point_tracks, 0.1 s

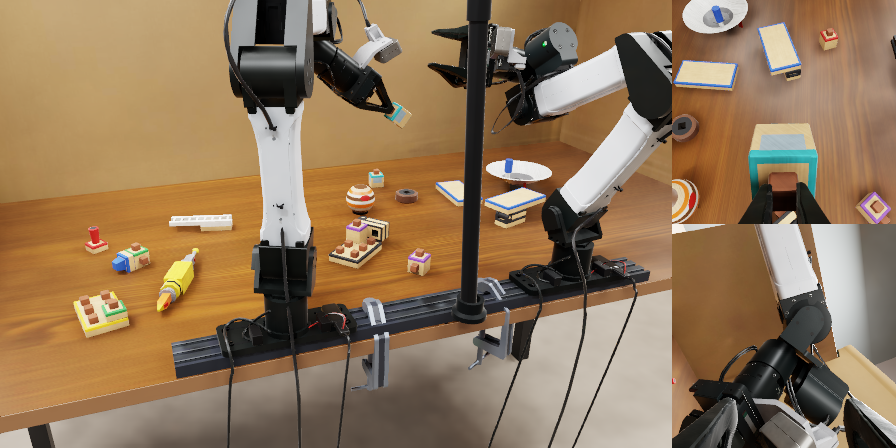R 166 -284 968, -93 -8 -35, 11 -99 -7, 51. L 88 -214 1078, 74 43 52, 36 41 -84, 13. Camera 517, -1 -92 -40
0: (499.4, 62.3, 1.011)
1: (435.2, 71.6, 0.971)
2: (440.5, 27.5, 0.966)
10: (336.1, 68.6, 1.015)
11: (388.6, 108.3, 1.064)
12: (381.0, 103.9, 1.091)

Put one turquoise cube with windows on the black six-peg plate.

0: (499.3, 62.3, 1.011)
1: (435.2, 71.7, 0.971)
2: (440.5, 27.4, 0.966)
10: (336.9, 78.9, 1.033)
11: (377.6, 126.2, 1.093)
12: (374.3, 121.6, 1.109)
